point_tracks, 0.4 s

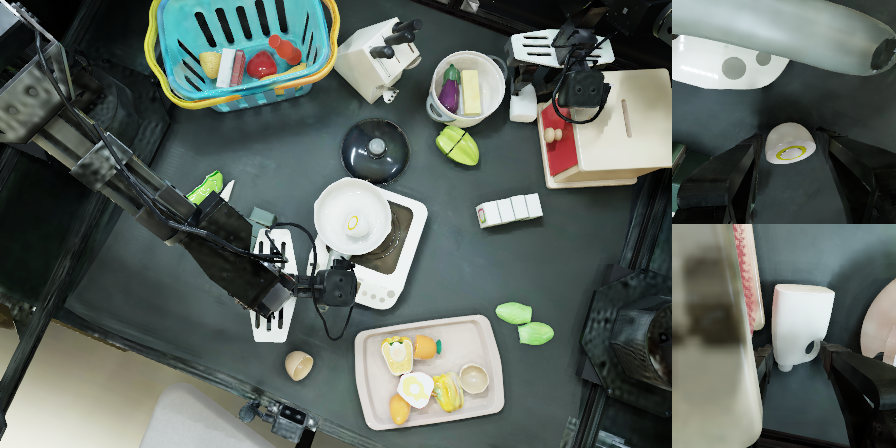R 322 -226 725, -8 35 93, -100 -1 -8, 35. L -95 96 679, -1 15 99, -2 99 -15, 41. Camera 706, 1 -15 -99
0: (568.5, 35.5, 0.613)
1: (542.7, 90.2, 0.727)
2: (511.4, 89.1, 0.722)
10: (263.8, 284.3, 0.560)
11: (275.2, 304.9, 0.674)
12: (276.7, 265.7, 0.683)

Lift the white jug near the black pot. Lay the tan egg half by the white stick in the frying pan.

0: (569.2, 34.0, 0.611)
1: (533.3, 88.7, 0.724)
2: (521.9, 88.3, 0.722)
10: (263.7, 284.0, 0.561)
11: (275.7, 291.4, 0.678)
12: (276.2, 278.6, 0.681)
